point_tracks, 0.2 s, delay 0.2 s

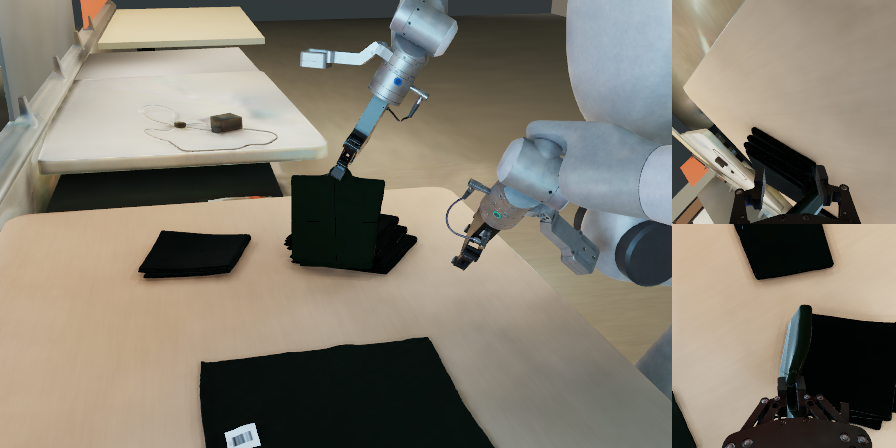R 7 -86 1177, -49 80 35, 22 -28 93, 9. L 198 31 1120, -17 36 92, -41 82 -39, 50. Camera 545, 0 -92 -38
0: (378.3, 105.1, 1.134)
1: (338.2, 171.6, 1.163)
2: (342.1, 167.8, 1.190)
10: (496.0, 215.6, 1.009)
11: (458.9, 264.1, 1.106)
12: (474.5, 225.7, 1.134)

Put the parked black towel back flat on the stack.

0: (387.5, 99.6, 1.184)
1: (350.0, 161.6, 1.227)
2: (353.3, 158.6, 1.245)
10: (495.8, 215.4, 1.009)
11: (458.8, 264.0, 1.106)
12: (474.4, 225.5, 1.134)
